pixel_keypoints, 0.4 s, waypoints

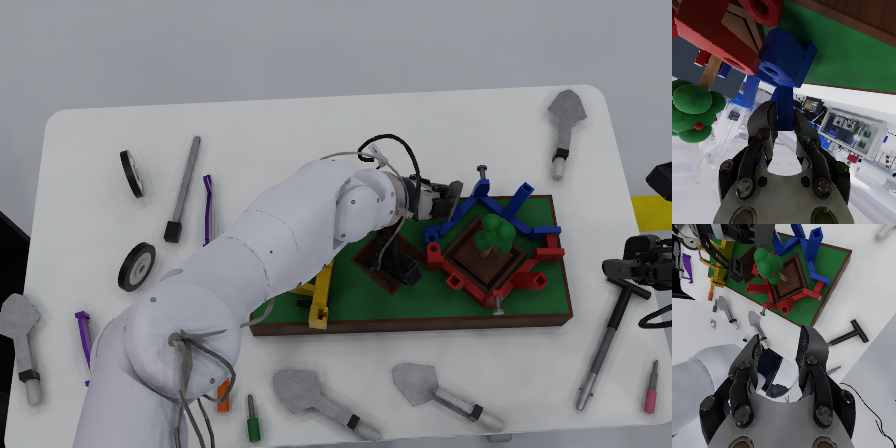R 351 49 826, -57 2 82, 80 -20 56, 45. L 169 -43 1006, 70 -5 71, -66 -41 63, 20. Camera 1019, 0 -39 -92

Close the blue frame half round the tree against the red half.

R872563500767568499799549502 L562471495608464489618472501
